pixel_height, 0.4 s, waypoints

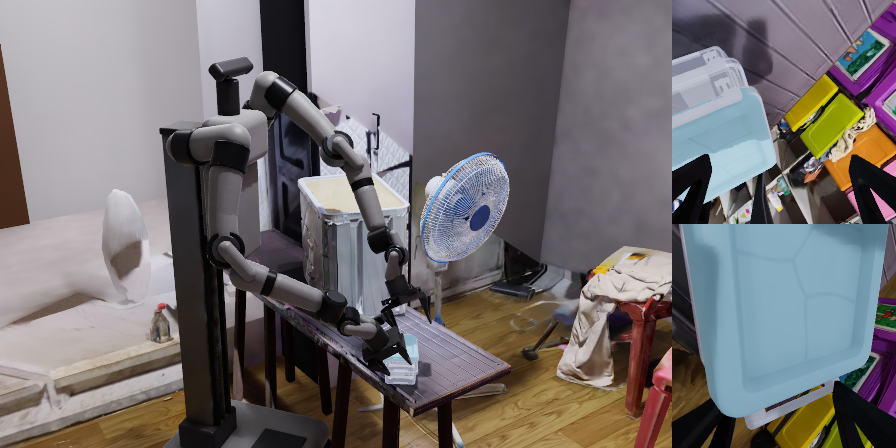R 157 925 1486, 55 83 13, 84 -54 -6, 60. L 205 866 1591, 36 81 -47, 88 -47 -13, 89. Camera 993, 0 34 94, 100 0 0

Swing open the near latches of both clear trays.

R398368065500500500499 L414326127500500500501
